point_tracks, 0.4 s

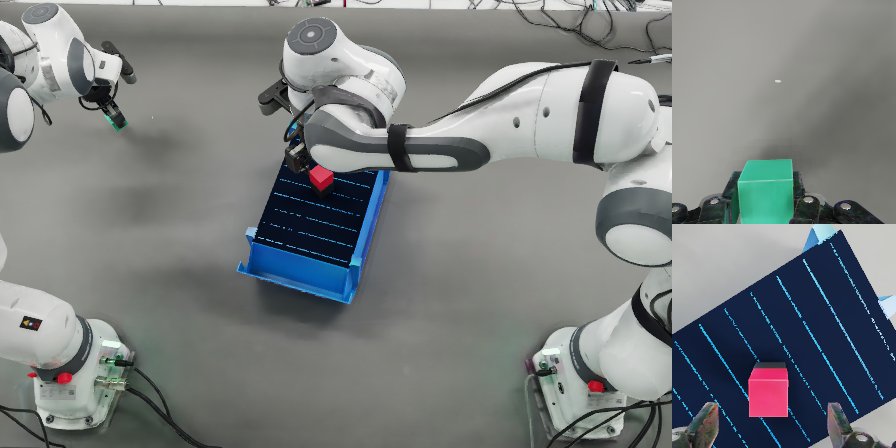R -28 -130 1045, 1 36 93, 73 -64 24, 76. L -549 -264 1330, 3 39 92, 64 70 -32, 35. Camera 1174, 0 -40 -92
0: (318.9, 125.1, 0.933)
1: (303.4, 172.9, 1.034)
2: (339.4, 143.2, 1.057)
10: (94.6, 88.8, 1.219)
11: (122.1, 125.6, 1.321)
12: (110.7, 111.6, 1.338)

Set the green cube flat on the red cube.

0: (341.5, 112.4, 0.916)
1: (323.3, 163.7, 1.014)
2: (359.5, 134.4, 1.039)
10: (108.7, 94.5, 1.178)
11: (130.3, 127.9, 1.285)
12: (125.8, 122.5, 1.291)
